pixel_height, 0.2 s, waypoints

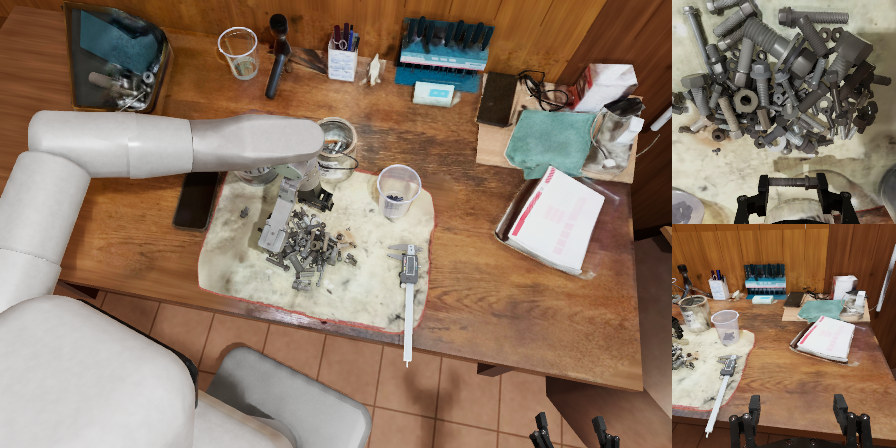R 319 700 4, 5 27 96, 100 2 -6, 70. L -49 894 439, 6 99 11, -92 1 40, 46. Camera 949, 0 92 40, 100 0 0

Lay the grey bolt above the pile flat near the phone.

L313196073501501499493
